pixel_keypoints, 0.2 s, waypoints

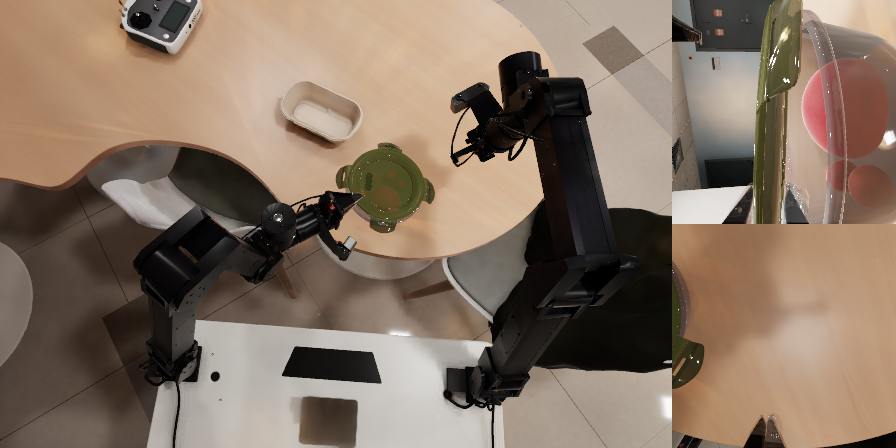R 271 -141 826, -10 14 98, 89 -42 16, 0. L 40 -52 884, 85 -43 29, -14 35 93, 14. Camera 915, 2 -30 -95

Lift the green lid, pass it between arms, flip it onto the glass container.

R661393542634436533643430533 L458510497508478502511465489
